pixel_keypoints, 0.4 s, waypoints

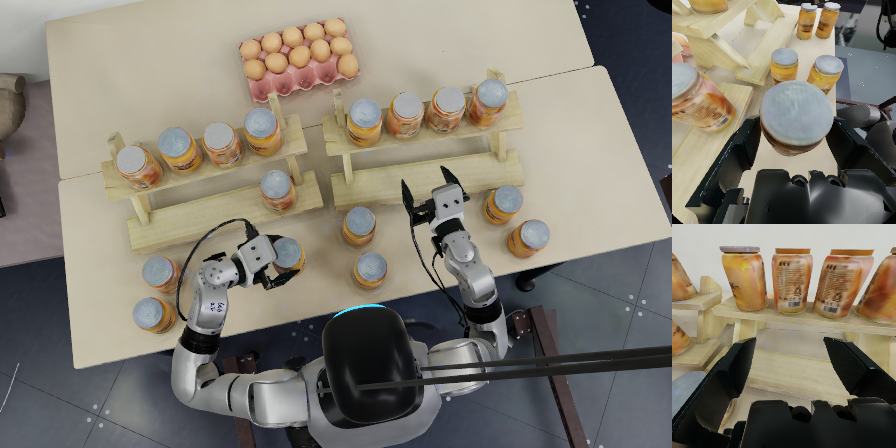R 164 -85 1175, -34 -84 41, 94 -34 9, 74. L -91 59 1171, 77 -22 60, 43 87 -24, 64. Camera 1270, 0 -24 -97

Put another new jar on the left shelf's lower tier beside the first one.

R614513500565443500610420500 L368546506425514516410490506
